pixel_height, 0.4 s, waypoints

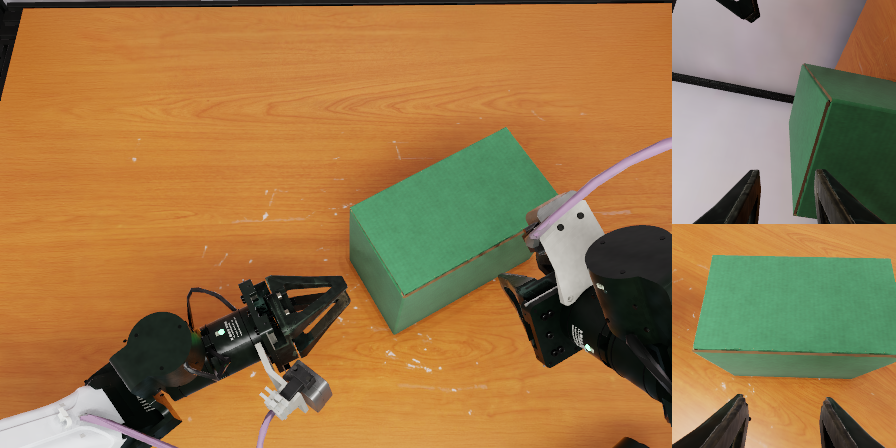R 171 596 203, -34 71 62, 88 0 48, 39. L -12 656 203, 90 -1 44, 9 98 -17, 29. Camera 850, -2 92 40, 100 2 0

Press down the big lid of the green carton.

done
